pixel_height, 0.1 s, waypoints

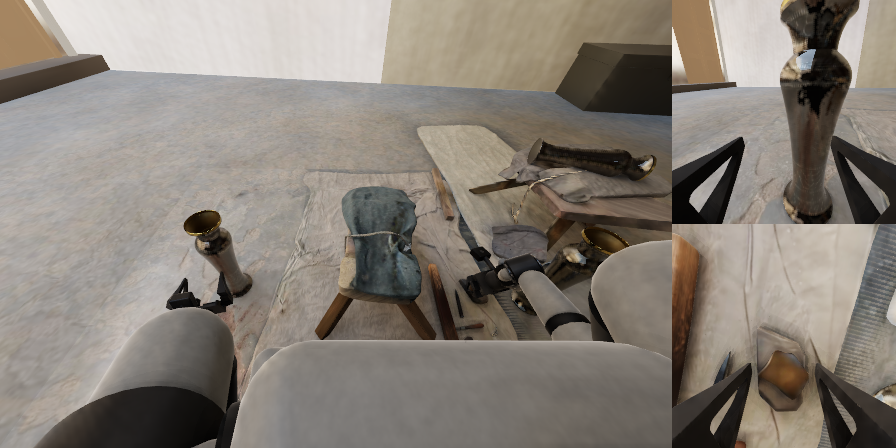R 475 705 398, -6 95 30, 97 -1 24, 66. L -354 562 338, -22 -18 96, 97 0 23, 90. Base. Camera 731, 1 71 70, 100 -1 0

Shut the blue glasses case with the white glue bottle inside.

R476286033499499500499 L204279169502500500501 B500500500
